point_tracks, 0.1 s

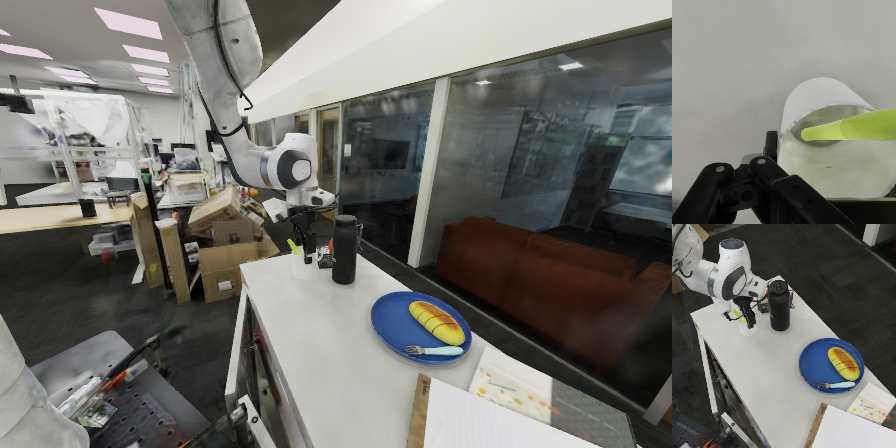R -97 99 707, -3 94 34, -42 -32 85, 73. Camera 446, 4 -95 -32
0: (303.4, 219.2, 0.666)
1: (309.0, 263.7, 0.668)
2: (299.9, 250.2, 0.747)

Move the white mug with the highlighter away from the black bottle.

0: (292.7, 215.4, 0.690)
1: (295.7, 255.7, 0.707)
2: (291.4, 248.8, 0.752)
